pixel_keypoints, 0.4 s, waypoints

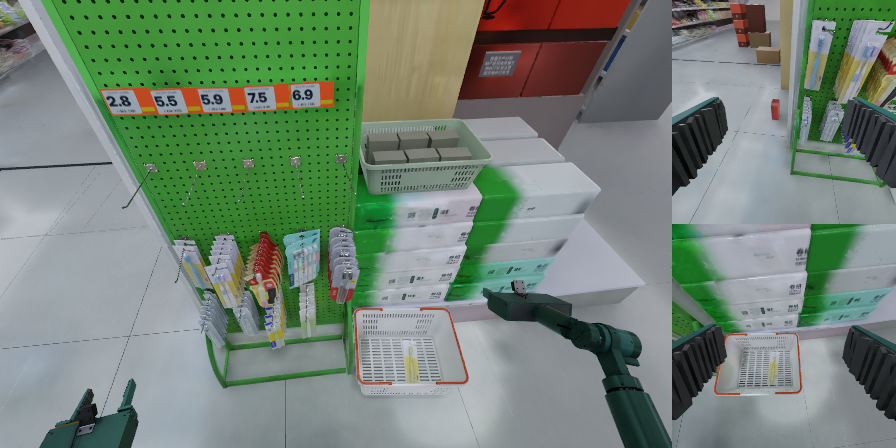R 464 194 896, -1 -5 100, 100 3 1, 80. L -505 376 716, -23 -44 87, 97 -17 17, 80. Base. Head 0 45. Camera 1605, 1 -71 -71

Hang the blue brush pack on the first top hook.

R690623500647602500682604500 L252833500300741500251759500 B519495489
